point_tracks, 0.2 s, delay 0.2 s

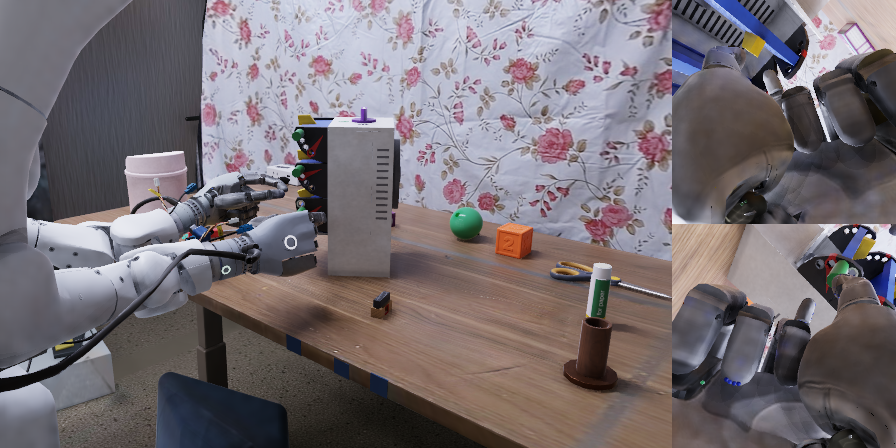R -64 -2 973, 5 -2 100, -99 -12 5, 26, tips -57 -150 229, -54 -182 228, -25 -142 131, -7 -151 124, 12 -154 121. L -102 -60 1109, 99 13 -4, 8 -28 96, 25, tips -53 148 226, -53 181 226, -20 145 129, -1 149 123, 18 154 119. Camera 394, 0 -96 -28
0: (287.9, 224.5, 0.854)
1: (311.2, 224.6, 0.972)
2: (283.9, 221.4, 0.975)
3: (-0.057, -0.150, 0.229)
4: (-0.054, -0.182, 0.228)
5: (-0.025, -0.142, 0.131)
6: (-0.007, -0.151, 0.124)
7: (0.012, -0.154, 0.121)
10: (219.0, 183.8, 1.114)
11: (283.6, 189.1, 1.130)
12: (279.6, 194.7, 1.087)
13: (-0.053, 0.148, 0.226)
14: (-0.053, 0.181, 0.226)
15: (-0.020, 0.145, 0.129)
16: (-0.001, 0.149, 0.123)
17: (0.018, 0.154, 0.119)

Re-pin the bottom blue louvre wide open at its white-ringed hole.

0: (291.2, 217.7, 0.881)
1: (314.1, 218.4, 0.999)
2: (286.0, 215.3, 1.002)
4: (-0.054, -0.181, 0.228)
10: (233.1, 184.1, 1.116)
11: (297.4, 189.0, 1.135)
12: (294.3, 194.5, 1.090)
14: (-0.053, 0.180, 0.226)
